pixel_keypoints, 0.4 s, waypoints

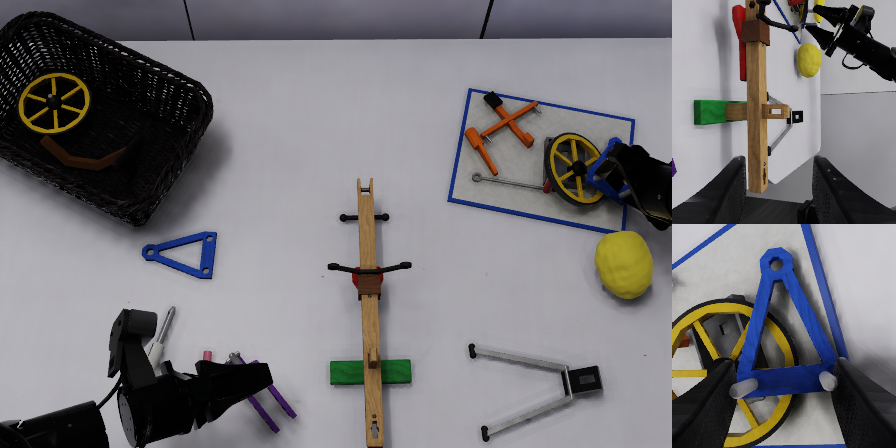R 344 -51 992, -25 -16 96, 75 60 29, 49. L -85 154 809, 86 -17 48, 40 -35 -85, 35. Camera 931, 0 -40 -92

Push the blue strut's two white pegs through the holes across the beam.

R843454499774425505787443492 L296784500
